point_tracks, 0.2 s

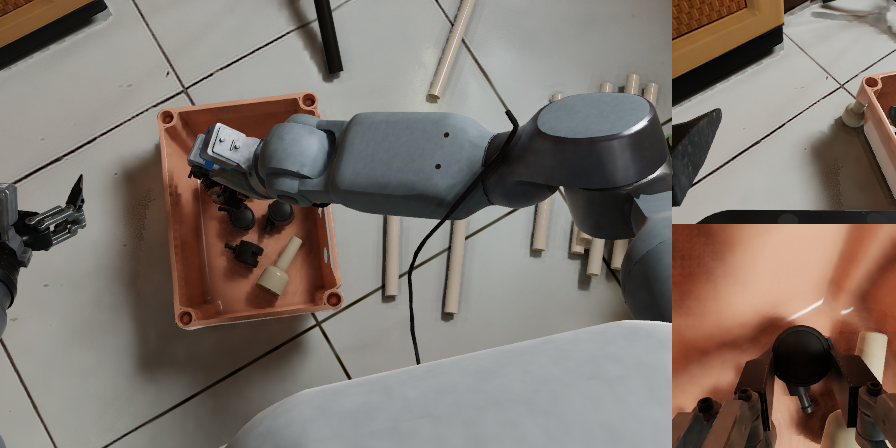R -174 -61 1215, -45 4 89, 30 -93 19, 33. L -351 -62 987, 6 -69 72, 100 9 0, 101. Camera 1209, 0 -20 -98
0: (245.3, 174.7, 1.108)
1: (210.3, 199.0, 1.210)
2: (222.4, 165.2, 1.220)
10: (3.4, 243.7, 0.901)
11: (90.2, 176.2, 0.987)
12: (-12.2, 166.8, 0.987)

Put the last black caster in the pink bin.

0: (246.9, 174.5, 1.110)
1: (210.3, 203.7, 1.211)
2: (225.7, 160.4, 1.224)
